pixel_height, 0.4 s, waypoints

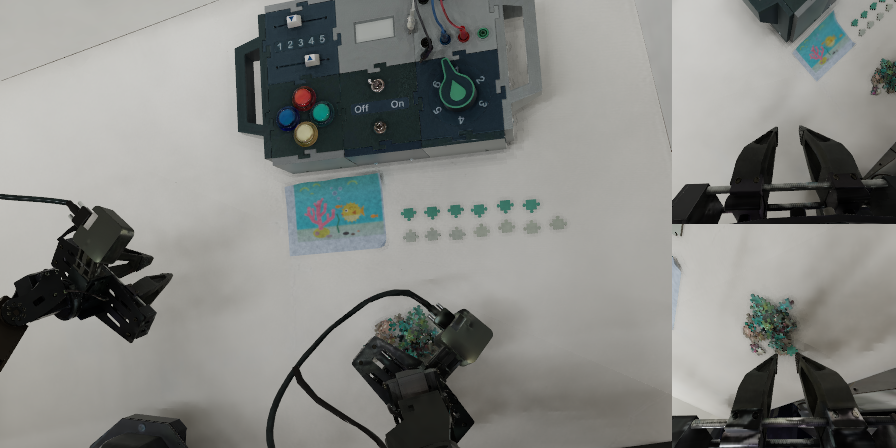R -160 830 -139, -26 96 1, 73 21 -65, 23. L -465 722 0, 23 94 24, 78 -3 -63, 30. Camera 859, -29 95 7, 96 29 0

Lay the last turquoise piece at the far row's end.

R409381022498500498499 L154272136500500500501
